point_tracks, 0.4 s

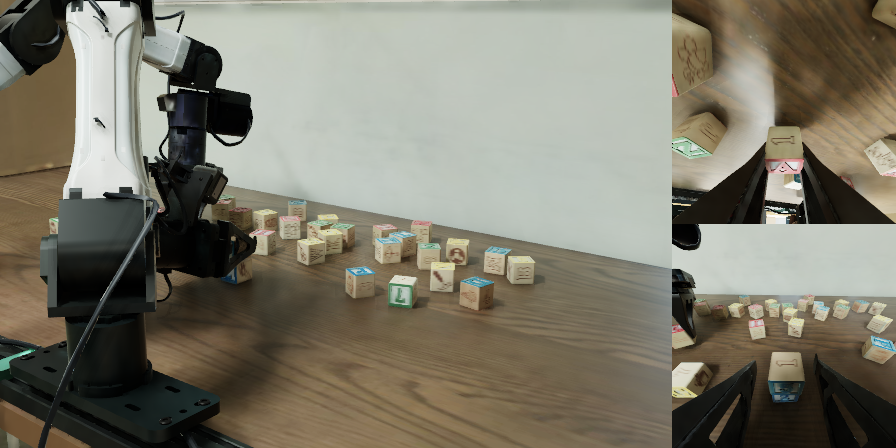R -136 25 1034, 59 3 80, 79 15 -59, 60. L -232 -1 1213, -6 100 3, 99 6 -11, 29. Camera 341, 1 -97 -25
0: (160.6, 242.6, 0.937)
1: (210.2, 238.4, 1.057)
2: (253.9, 248.1, 1.010)
10: (188.0, 145.0, 1.209)
11: (199.8, 224.5, 1.210)
12: (168.5, 222.6, 1.216)

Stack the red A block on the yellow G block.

0: (150.3, 210.5, 0.919)
1: (200.0, 205.1, 1.040)
2: (244.7, 217.7, 0.995)
10: (155.8, 112.2, 1.112)
11: (177.2, 189.5, 1.169)
12: (153.3, 186.6, 1.177)
